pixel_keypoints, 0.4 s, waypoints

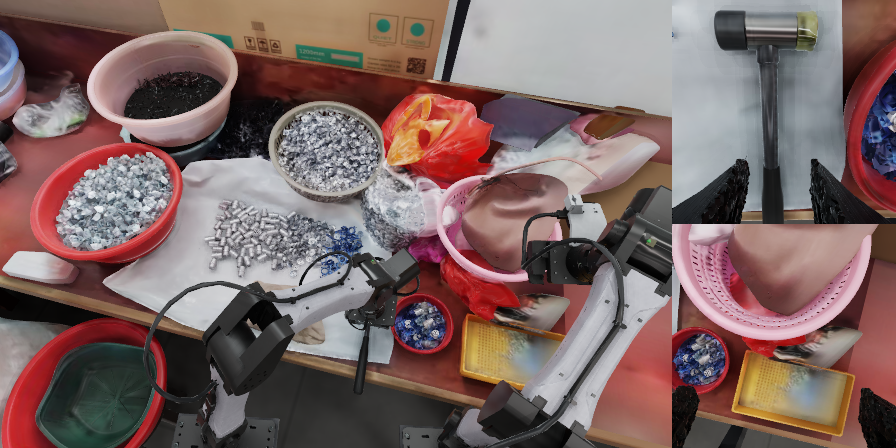R 375 68 703, 2 11 99, 100 2 -2, 94. L 79 212 919, 8 49 87, 98 13 -16, 38. Camera 947, 0 -55 -84

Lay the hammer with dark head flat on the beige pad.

R760558500682558500751560500 L534625523543655520521650516
